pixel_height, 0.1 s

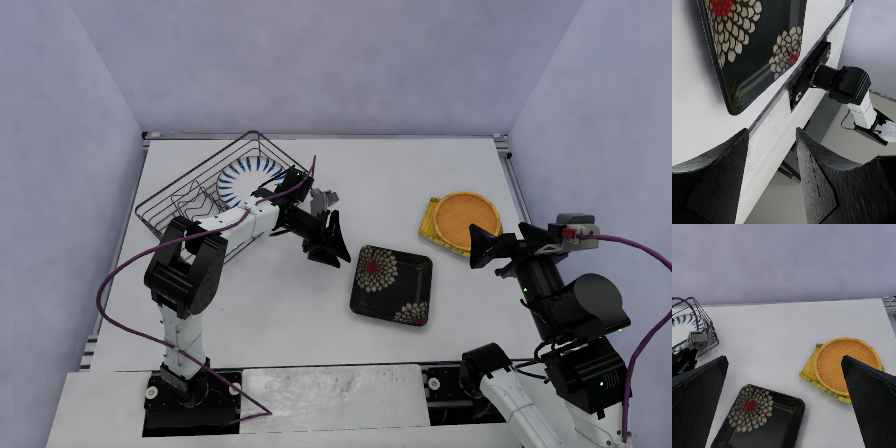R 294 576 350, -15 -3 99, 98 16 15, 92. L 34 840 421, 81 57 -15, 57 -82 -7, 38. Camera 963, 2 85 52, 100 -2 0

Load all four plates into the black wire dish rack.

R501228387500500500500 L340262091502504494504
